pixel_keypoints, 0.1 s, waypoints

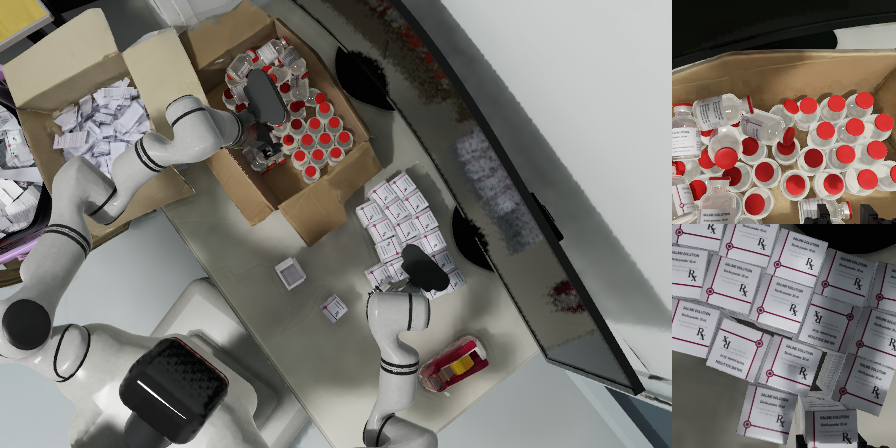R 101 162 1320, 0 9 100, 71 70 -6, 40. L -125 -168 1282, 27 -6 96, 46 89 -8, 31. Camera 1396, 0 -9 -100

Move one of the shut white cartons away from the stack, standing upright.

R545666480531645481551674481 L412365500441388500431357500
